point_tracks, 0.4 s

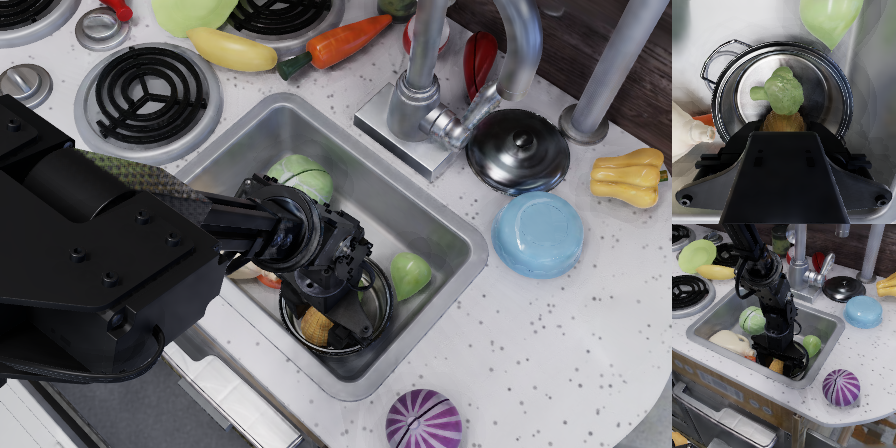R -12 81 615, -1 46 89, 75 58 -30, 33. Camera 550, 0 -45 -89
0: (319.6, 259.8, 0.508)
1: (298.9, 299.0, 0.623)
2: (345.0, 337.5, 0.607)

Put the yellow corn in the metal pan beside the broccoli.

0: (322.2, 261.2, 0.510)
1: (296.3, 296.0, 0.626)
2: (352.3, 342.8, 0.607)
